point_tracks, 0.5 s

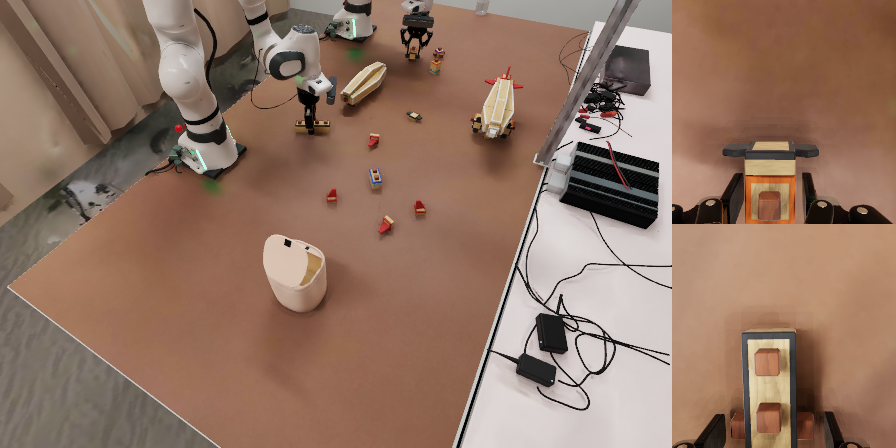R -89 -360 1353, 3 63 78, -5 78 -62, 72. L 344 -766 1626, -2 66 75, -97 -18 14, 45. Camera 848, -3 -62 -78
0: (309.1, 98.1, 1.260)
1: (313.2, 119.6, 1.382)
2: (310.9, 134.8, 1.325)
10: (418.2, 23.1, 1.537)
11: (405.9, 51.2, 1.631)
12: (420.5, 52.9, 1.622)

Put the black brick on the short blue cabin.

0: (310.2, 98.3, 1.260)
1: (314.2, 119.8, 1.382)
2: (311.9, 135.1, 1.325)
10: (418.2, 23.1, 1.537)
11: (406.0, 51.2, 1.631)
12: (420.5, 52.9, 1.622)
